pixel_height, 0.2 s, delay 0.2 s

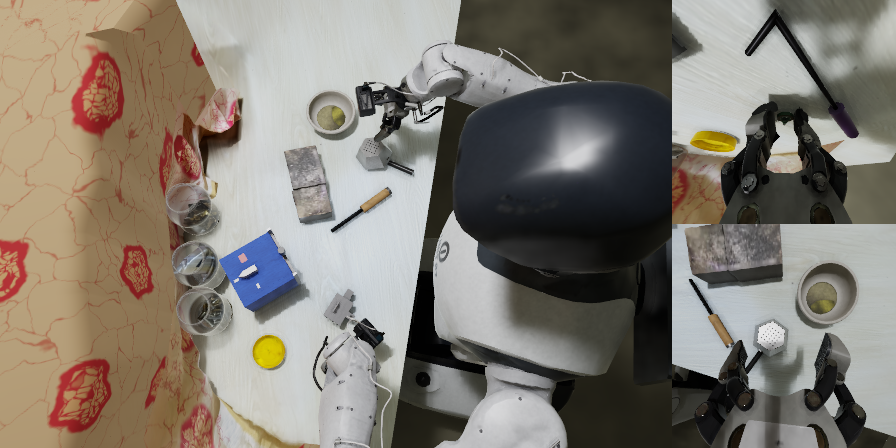R 94 1063 578, -57 82 -8, -15 -1 99, 100. L 4 1192 -39, -10 99 -10, 68 -1 -74, 22. Camera 1206, 0 96 27, 100 0 0

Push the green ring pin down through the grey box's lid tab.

R373122143500500500501 L337371024500500500478
